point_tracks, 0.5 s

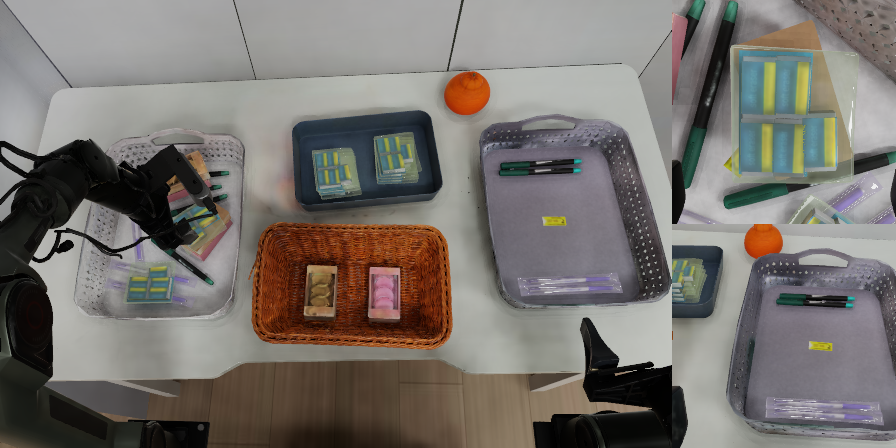R 332 112 568, -1 -61 79, 99 -9 -6, 100. L -260 -14 837, 25 24 94, 60 72 -35, 90. Camera 864, -6 -40 -92
0: (701.6, 427.4, 0.473)
1: (583.1, 331.0, 0.571)
2: (695.6, 322.0, 0.564)
10: (128.3, 193.4, 0.725)
11: (192.0, 240.4, 0.818)
12: (158.5, 191.6, 0.856)

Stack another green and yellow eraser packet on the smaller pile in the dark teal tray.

0: (701.6, 427.3, 0.473)
1: (583.1, 330.9, 0.571)
2: (695.6, 321.9, 0.564)
10: (145.2, 202.1, 0.768)
11: (203.9, 246.3, 0.860)
12: (171.5, 199.6, 0.899)
